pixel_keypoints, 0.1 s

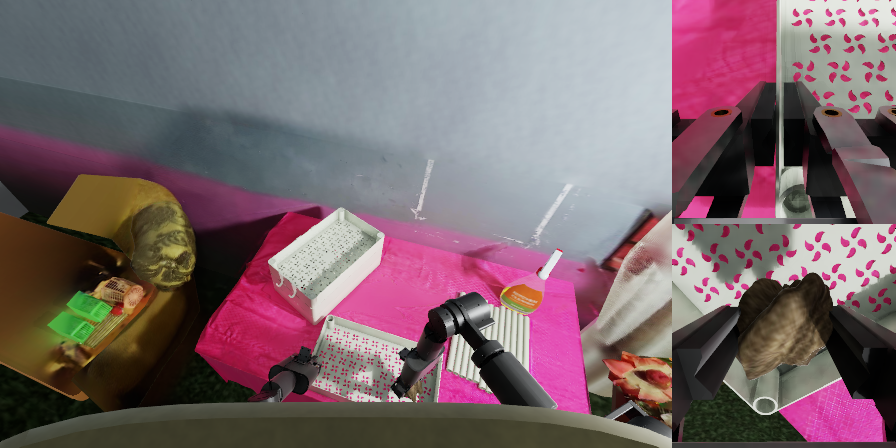R 195 421 843, 0 70 72, 81 -42 41, 51. L -72 392 924, 19 18 97, 94 24 -23, 4. Base. Camera 977, 0 -70 -72

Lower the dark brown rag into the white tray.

R582715511565752512582730508 L463718500478703501473701499
